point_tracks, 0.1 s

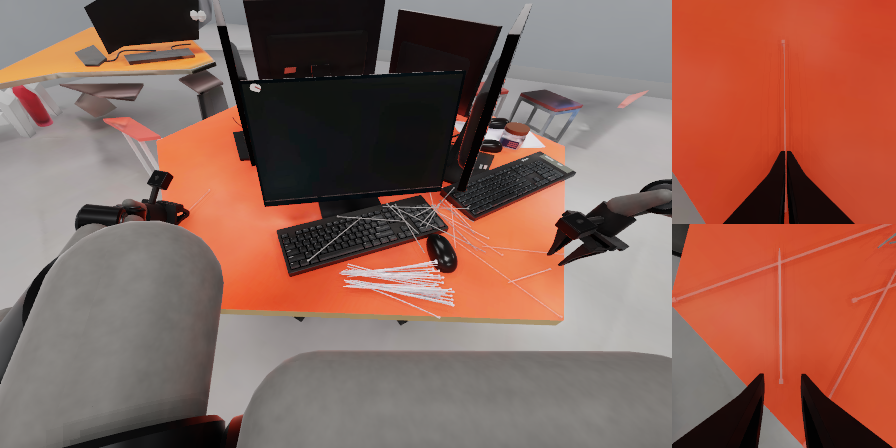R 490 72 562, -33 73 60, -29 -69 67, 26. L -427 -30 723, 20 -8 98, 97 18 -18, 1. Base. Camera 509, -1 -70 -72
0: (611.8, 216.3, 0.489)
1: (567.7, 265.1, 0.546)
2: (549.5, 249.0, 0.577)
10: (146.3, 215.5, 0.606)
11: (188.7, 214.2, 0.721)
12: (182.4, 212.9, 0.725)
base: (0.000, 0.000, 0.000)

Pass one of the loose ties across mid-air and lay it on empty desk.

0: (612.0, 215.9, 0.489)
1: (568.0, 264.9, 0.546)
2: (549.4, 248.5, 0.577)
10: (146.5, 215.3, 0.607)
11: (188.8, 214.0, 0.722)
12: (182.7, 212.8, 0.726)
